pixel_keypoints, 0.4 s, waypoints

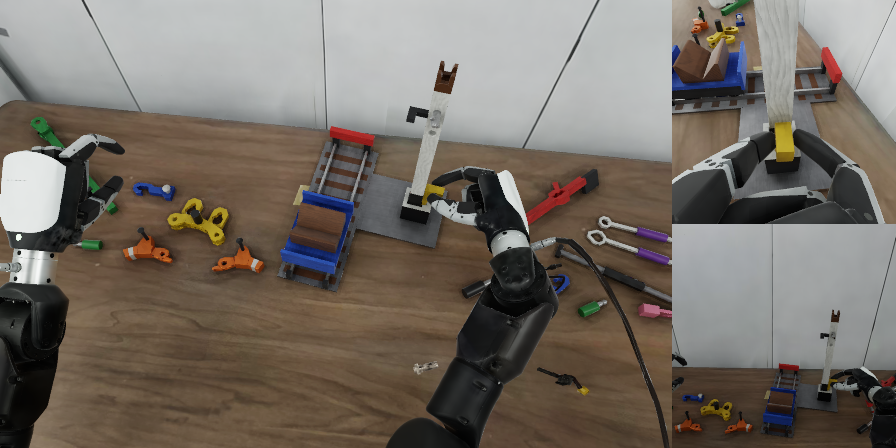R 150 -49 797, -80 -5 60, 38 -82 43, 12, tips -7 140 175, -4 172 170, -12 129 110, -34 125 105, -51 127 109. L -295 -78 705, 53 -28 80, 16 -90 -42, 30, tips 53 130 170, 49 182 163, 41 132 105, 62 128 97, 78 128 96. Camera 759, -1 -47 -88

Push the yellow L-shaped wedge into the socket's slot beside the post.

R674456507594463510599447504t500500500 L193443500282384498283442501t500500500i500499500
